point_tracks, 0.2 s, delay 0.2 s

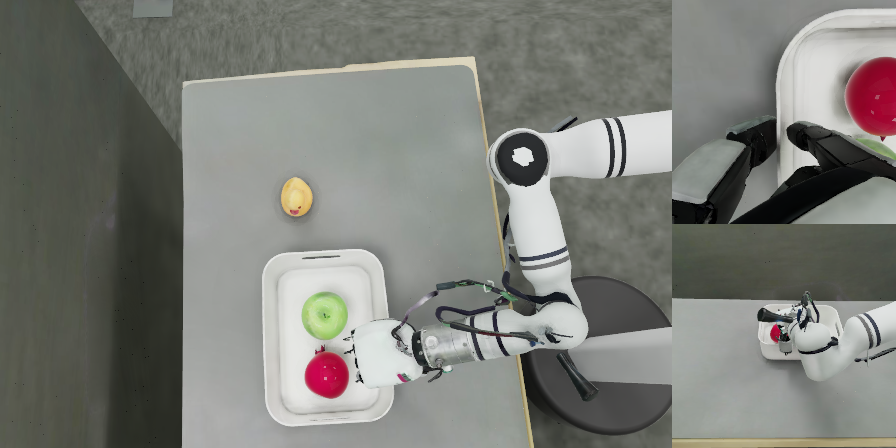R 85 228 856, 1 27 96, -100 4 0, 3, tips 19 57 153, 17 83 159, 3 66 88, -17 69 81, -37 69 77. Camera 961, 0 -27 -96
0: (395.2, 362.6, 0.741)
1: (394.7, 363.1, 0.856)
2: (381.0, 363.7, 0.856)
3: (0.019, 0.057, 0.153)
4: (0.017, 0.083, 0.159)
5: (0.003, 0.066, 0.088)
6: (-0.017, 0.069, 0.081)
7: (-0.037, 0.069, 0.077)

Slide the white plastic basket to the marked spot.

0: (433.6, 369.5, 0.737)
1: (426.7, 368.8, 0.853)
2: (414.5, 369.9, 0.852)
